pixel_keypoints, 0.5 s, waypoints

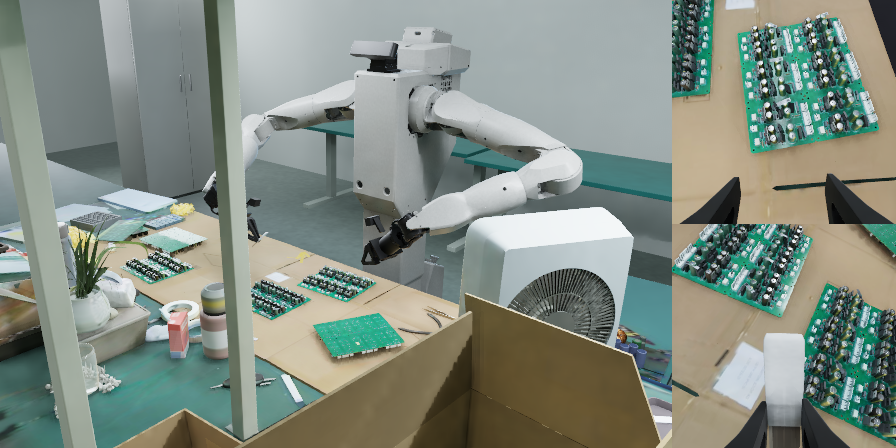R -271 50 2008, 70 69 -15, -30 10 -95, 19. L 104 108 1813, -52 47 72, 73 -20 65, 48. Camera 876, 0 -94 -34

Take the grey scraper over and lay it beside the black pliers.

R431505490458526461454527471 L522533524502525522489532525
